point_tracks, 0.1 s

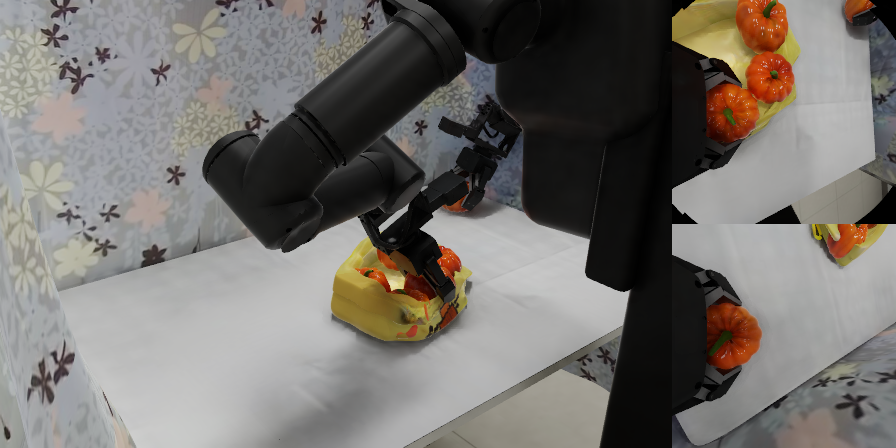R 272 -51 1588, -45 87 21, -31 -38 87, 89. L 160 110 1169, 40 72 57, 52 34 -78, 80. Camera 592, 0 -92 -39
0: (481.5, 154.9, 1.562)
1: (466.7, 210.3, 1.540)
2: (444.8, 193.6, 1.636)
10: (407.1, 239.6, 1.100)
11: (450.9, 302.5, 1.130)
12: (413.3, 278.1, 1.208)

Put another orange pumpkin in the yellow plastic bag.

0: (481.8, 152.4, 1.560)
1: (465.7, 206.9, 1.543)
2: (446.0, 192.1, 1.628)
10: (407.0, 239.7, 1.100)
11: (452.7, 303.8, 1.126)
12: (411.5, 277.2, 1.212)
